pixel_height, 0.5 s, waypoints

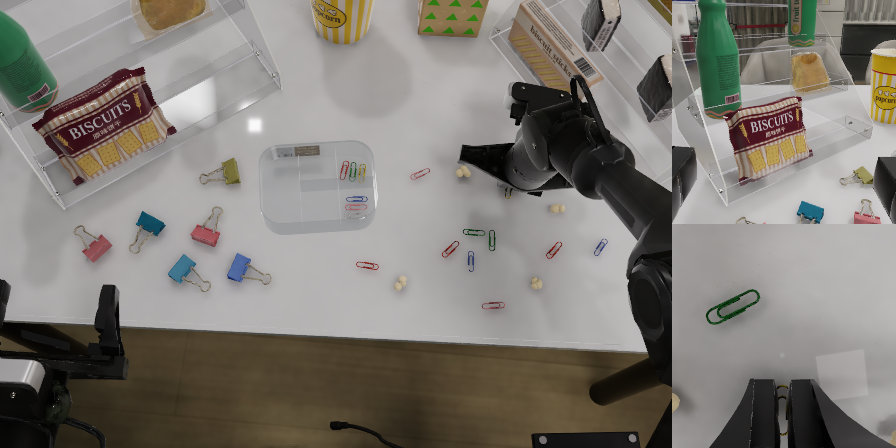R 231 836 384, 3 98 21, 97 2 -23, 3. L -277 672 183, 5 3 100, 100 6 -5, 90. Camera 850, 0 93 36, 100 0 0

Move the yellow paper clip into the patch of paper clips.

R515176033499499500498
